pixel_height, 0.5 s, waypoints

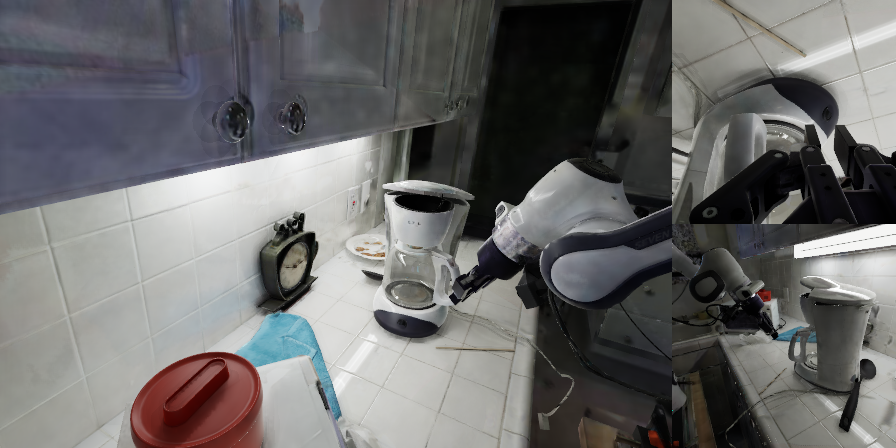R 268 392 632, -28 87 41, -82 0 -57, 19. Camera 550, 1 36 93, 100 -4 0

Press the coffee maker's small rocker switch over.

R421307110491548493488
